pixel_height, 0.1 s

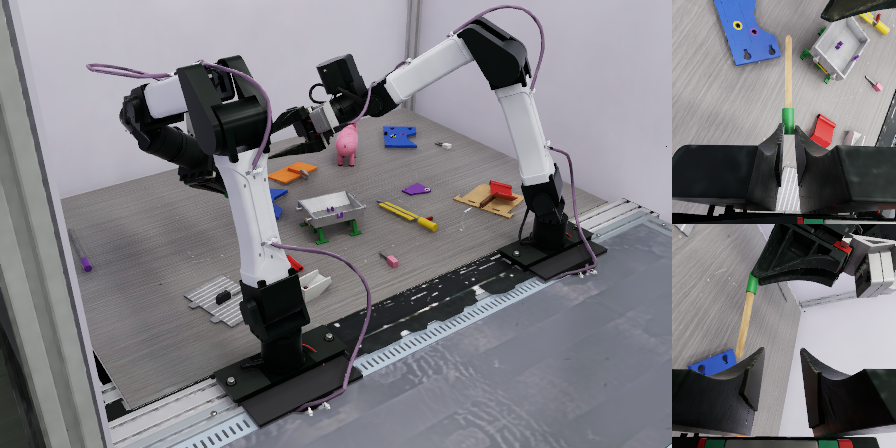R -128 565 1278, -81 24 -53, -42 -88 25, 38. L -206 611 1189, 56 60 58, 83 -36 -43, 13. Camera 745, 0 50 86, 100 0 0

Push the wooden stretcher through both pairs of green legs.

R282145175497501495501 L224207099523541508487
